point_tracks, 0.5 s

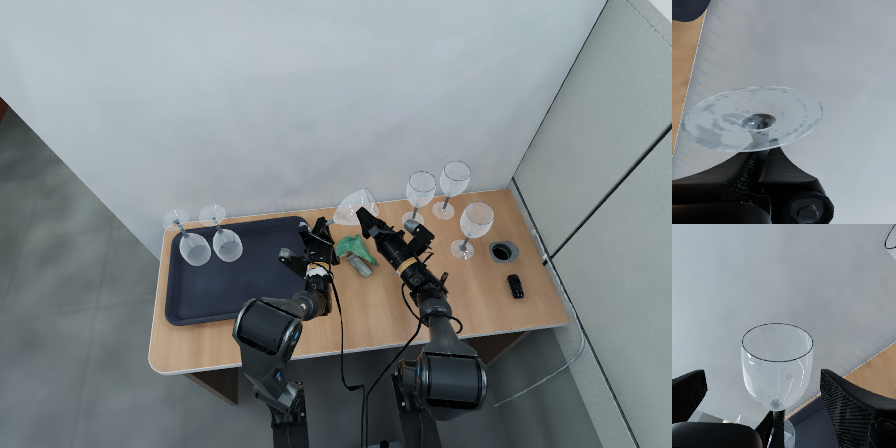R 85 -12 950, -49 -71 50, 47 27 84, 99. L -37 -2 1028, 4 -81 59, -50 -53 -69, 7. Camera 1047, -3 -54 -84
0: (401.1, 257.2, 0.889)
1: (361.5, 211.5, 0.900)
2: (381.4, 225.7, 1.000)
10: (318.7, 263.8, 0.957)
11: (318.8, 220.4, 1.018)
12: (324.3, 225.9, 1.037)

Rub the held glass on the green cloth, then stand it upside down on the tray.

0: (399.7, 281.0, 0.936)
1: (351.2, 253.8, 0.981)
2: (387.8, 247.3, 1.048)
10: (322.0, 239.0, 0.957)
11: (338.7, 195.5, 0.997)
12: (338.2, 199.4, 1.015)
